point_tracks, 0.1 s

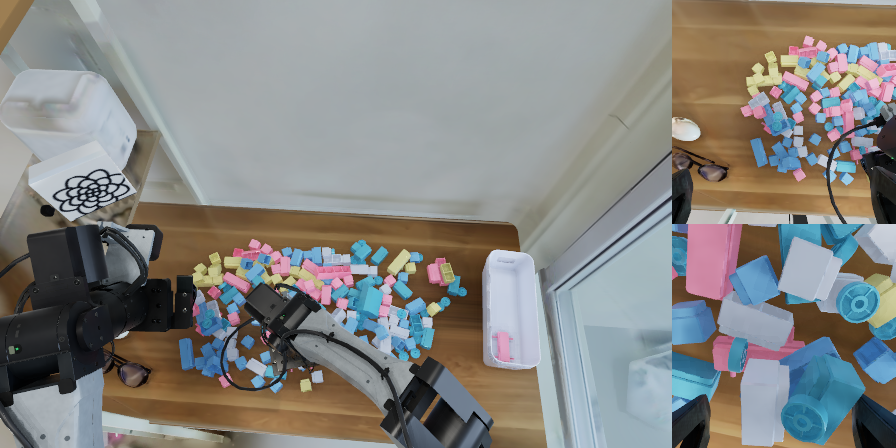R -58 257 850, 0 48 88, 97 -20 11, 77. L -257 98 626, 2 -3 100, 100 1 -2, 98. Camera 924, -2 -47 -88
0: (302.3, 341.7, 0.744)
1: (281.6, 362.3, 0.844)
2: (330.4, 350.7, 0.855)
10: (112.1, 311.2, 0.506)
11: (197.4, 293.0, 0.625)
12: (115.5, 291.7, 0.627)

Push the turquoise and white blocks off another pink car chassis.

0: (303.6, 342.1, 0.749)
1: (283.7, 362.3, 0.850)
2: (333.1, 351.1, 0.859)
10: (112.0, 311.1, 0.506)
11: (197.4, 292.9, 0.625)
12: (115.4, 291.5, 0.627)
